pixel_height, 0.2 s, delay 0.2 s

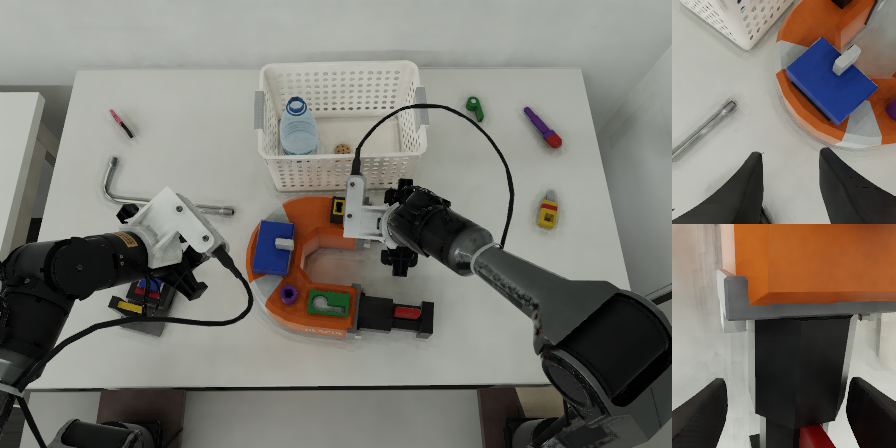R 107 797 322, 0 94 34, 9 -34 94, 64. L -178 663 248, 38 82 43, 68 8 -73, 30. Camera 856, 1 92 39, 100 -1 0

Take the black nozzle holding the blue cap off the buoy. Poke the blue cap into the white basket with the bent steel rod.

R401244136488499506499 L168206138487538525499
